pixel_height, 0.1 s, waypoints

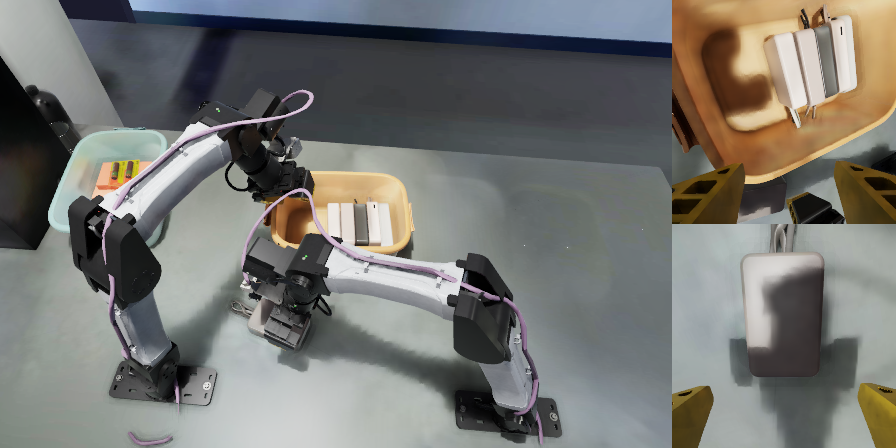R -64 762 311, -18 98 6, 36 1 93, 94. L -70 648 513, 43 90 11, 89 -40 -20, 58. Camera 863, 2 82 57, 100 -3 0

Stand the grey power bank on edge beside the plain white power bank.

R296317094499500496501 L292204203492502502499
